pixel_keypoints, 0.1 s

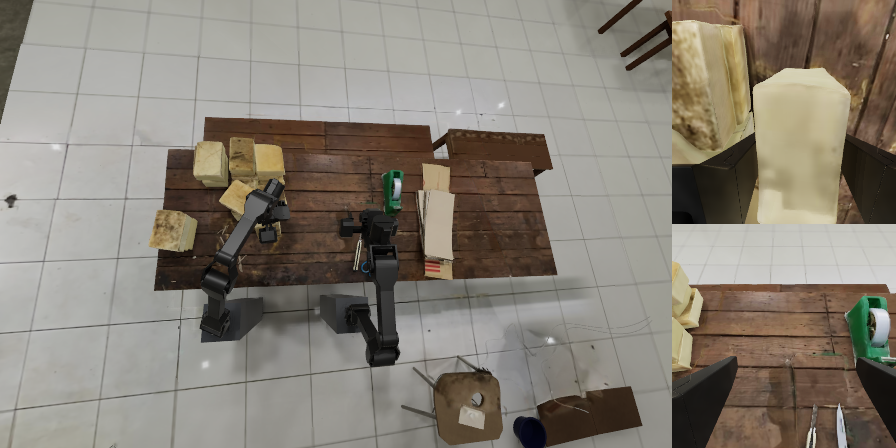R 95 -29 902, -14 -59 79, 99 -1 16, 86. L -263 -7 1013, -16 23 96, 17 96 -20, 46. Camera 1135, 15 -24 -96

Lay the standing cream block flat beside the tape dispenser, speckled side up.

R536521500513488500542487500 L432488470436506478434490471
